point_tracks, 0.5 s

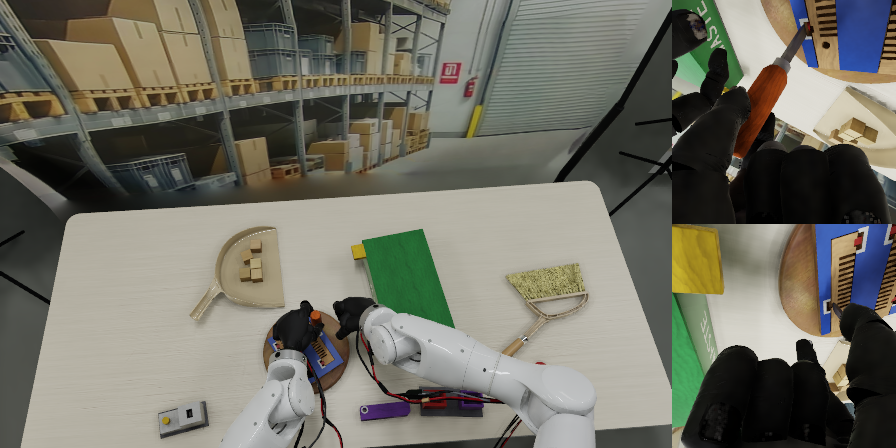R 15 250 1298, -66 52 54, -7 68 -73, 39, tips 7 -113 206, 12 -162 200, -3 -123 128, 10 -123 116, 29 -121 107. L -48 227 1276, 70 -17 70, -62 -63 47, 20, tips 2 130 218, -2 156 201, -14 122 126, 0 125 114, 14 123 106. Camera 1369, -1 -49 -87
0: (376.8, 305.5, 1.233)
1: (342.8, 317.3, 1.319)
2: (341.3, 337.0, 1.276)
3: (0.007, -0.113, 0.206)
4: (0.012, -0.162, 0.200)
5: (-0.003, -0.123, 0.128)
6: (0.010, -0.123, 0.116)
7: (0.029, -0.121, 0.107)
10: (277.0, 334.7, 1.192)
11: (310.9, 313.2, 1.285)
12: (320.9, 324.9, 1.267)
13: (0.002, 0.130, 0.218)
14: (-0.002, 0.156, 0.201)
15: (-0.014, 0.122, 0.126)
16: (0.000, 0.125, 0.114)
17: (0.014, 0.123, 0.106)

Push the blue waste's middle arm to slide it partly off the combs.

0: (376.8, 305.5, 1.233)
1: (342.8, 317.5, 1.319)
2: (341.3, 336.8, 1.276)
3: (0.007, -0.112, 0.206)
4: (0.012, -0.163, 0.200)
10: (279.8, 355.8, 1.171)
11: (316.7, 335.4, 1.259)
12: (321.8, 341.6, 1.250)
